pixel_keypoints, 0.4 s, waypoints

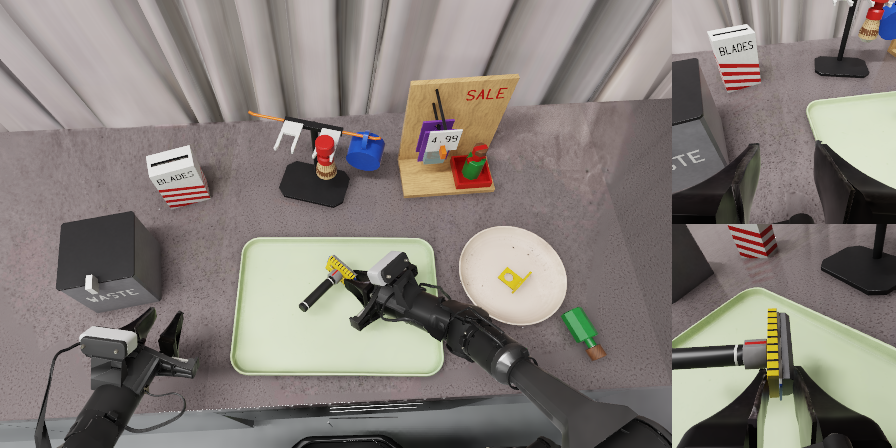R 33 99 825, -73 -26 64, 66 -53 54, 17. L -261 148 711, 16 -58 80, 98 16 -8, 38. Camera 848, -2 -46 -89

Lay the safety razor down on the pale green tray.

R565647487497628466504620466 L331768493409695463378657477
